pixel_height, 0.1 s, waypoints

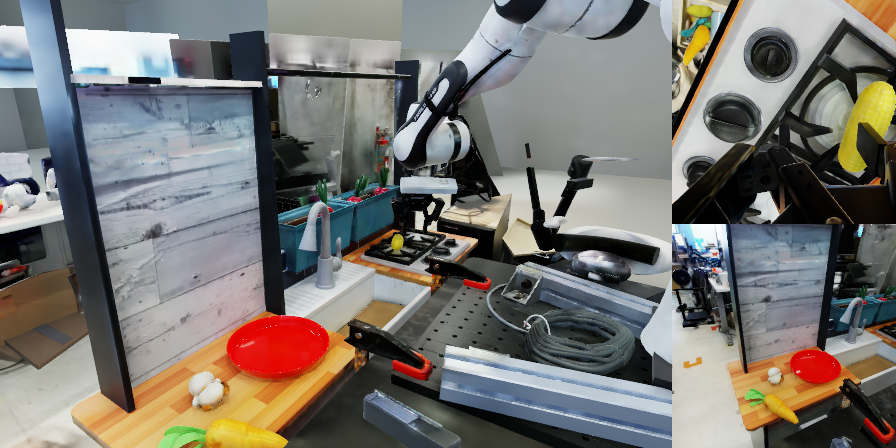R 216 351 1091, 0 99 15, -100 0 1, 51. Camera 440, 0 29 96, 100 0 0

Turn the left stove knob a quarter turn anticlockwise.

R424232094490488498499
